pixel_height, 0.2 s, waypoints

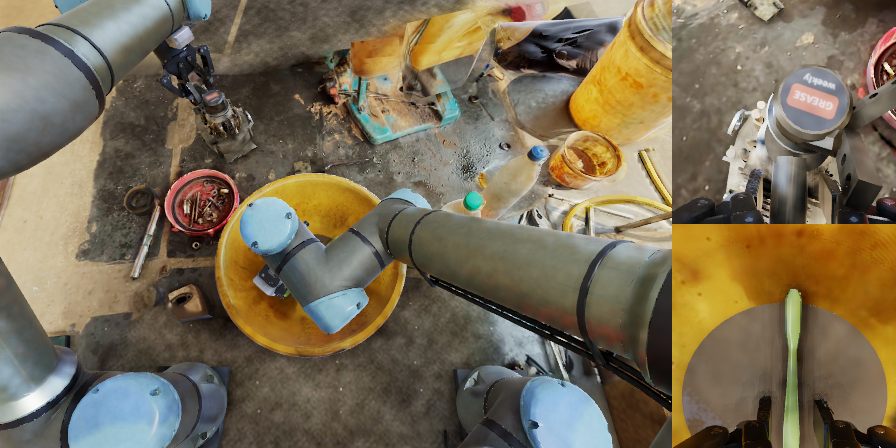R -54 709 208, 10 99 12, -77 0 64, 32. L -313 625 600, 29 93 -21, -58 -1 -82, 43. Camera 747, 0 92 39, 100 0 0

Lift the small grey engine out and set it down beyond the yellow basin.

R310263048500500500500 L203094129500500502499
